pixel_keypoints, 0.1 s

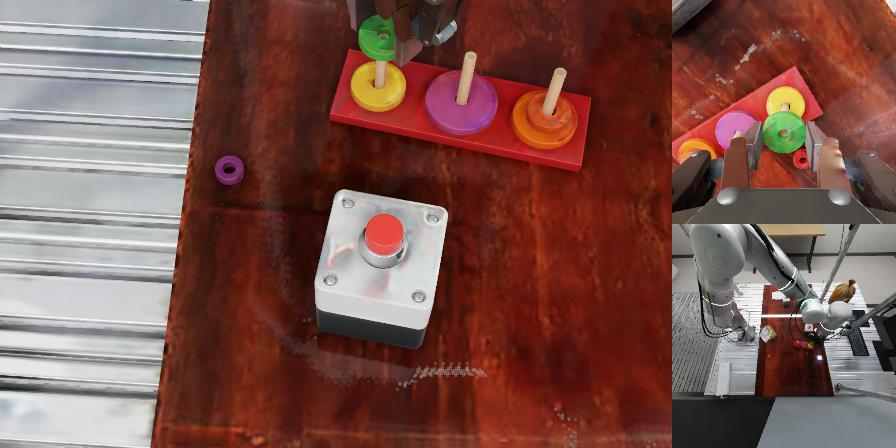R 33 -130 594, 5 41 91, -70 -64 32, 34. Camera 552, 0 -45 -89

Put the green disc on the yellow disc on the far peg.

R550086504560224513539199494
